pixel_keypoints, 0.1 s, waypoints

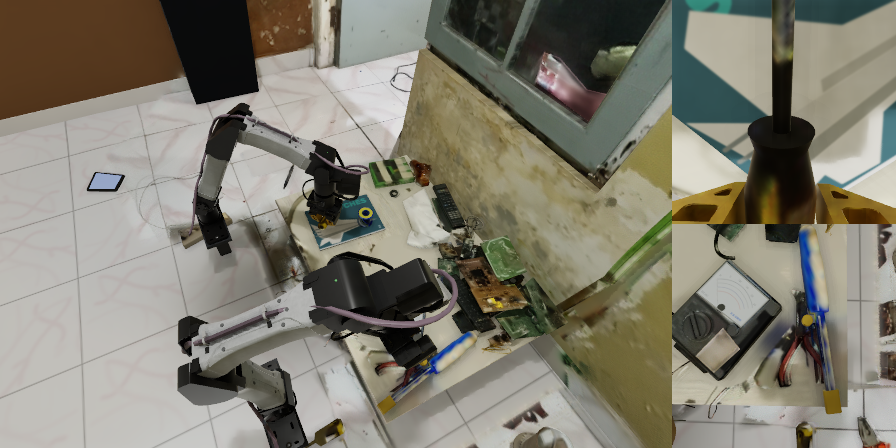R 124 176 645, 45 34 83, 46 71 -54, 94. L -33 -13 1100, -1 60 80, 92 31 -22, 27. Camera 938, 0 -60 -80

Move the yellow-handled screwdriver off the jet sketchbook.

R545632500 L483449515488490515478485513
